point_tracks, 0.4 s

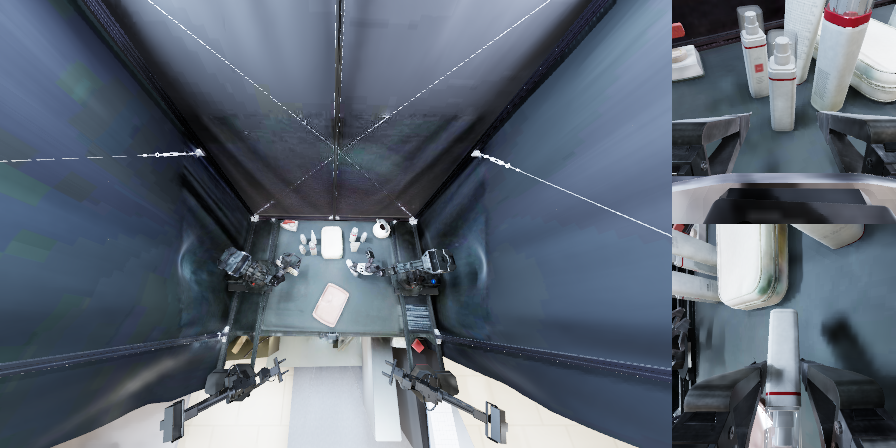R 104 273 1182, -68 3 73, 70 31 64, 28. L -251 210 1204, 45 -53 72, 87 46 -20, 53. Camera 1254, 2 -44 -90
0: (367.9, 270.2, 1.094)
1: (350.1, 266.8, 1.167)
2: (355.0, 268.0, 1.197)
10: (284.8, 270.0, 1.118)
11: (301.6, 259.6, 1.196)
12: (292.2, 254.0, 1.211)

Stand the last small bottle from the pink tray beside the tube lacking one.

0: (373.2, 264.1, 1.110)
1: (357.5, 261.4, 1.198)
2: (359.3, 263.0, 1.208)
10: (284.7, 270.0, 1.118)
11: (301.6, 259.7, 1.196)
12: (292.1, 253.9, 1.212)
